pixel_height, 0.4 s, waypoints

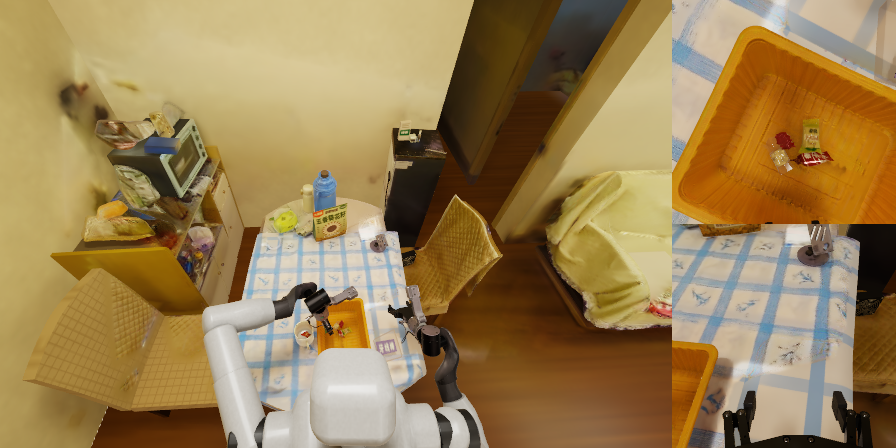R 274 1088 541, -18 59 78, 98 2 21, 71. L -26 1153 481, 13 99 7, 54 -1 -84, 36. Camera 1254, 1 74 68, 100 -1 0

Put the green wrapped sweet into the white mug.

R399306166500500500500 L305327120500499501464
